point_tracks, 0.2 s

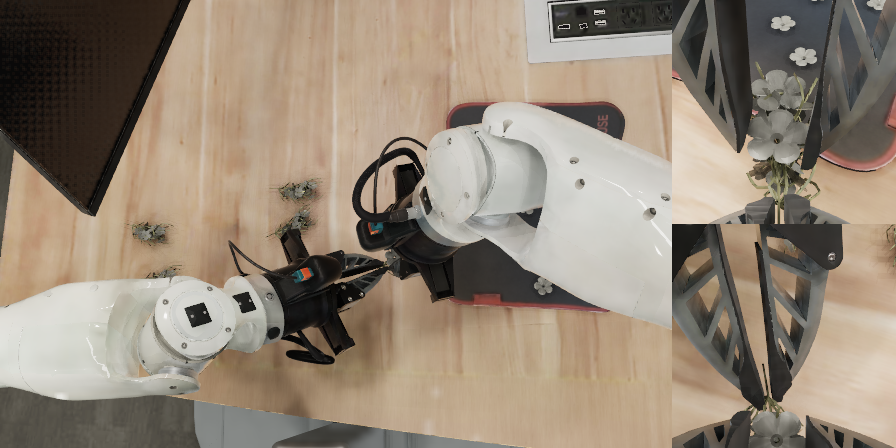R 72 35 753, -26 33 91, -25 -93 27, 20. L 46 56 779, 79 -20 58, 43 86 -28, 4. Camera 842, -17 -23 -96
0: (439.9, 219.5, 0.644)
1: (403.2, 270.7, 0.748)
2: (393.6, 238.2, 0.759)
10: (291.3, 297.1, 0.710)
11: (378.8, 279.2, 0.776)
12: (370.1, 261.9, 0.783)

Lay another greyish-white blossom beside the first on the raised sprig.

0: (440.2, 219.9, 0.646)
1: (405.6, 276.8, 0.748)
2: (392.5, 233.3, 0.762)
10: (291.3, 297.3, 0.710)
11: (378.1, 278.0, 0.777)
12: (370.7, 263.3, 0.782)
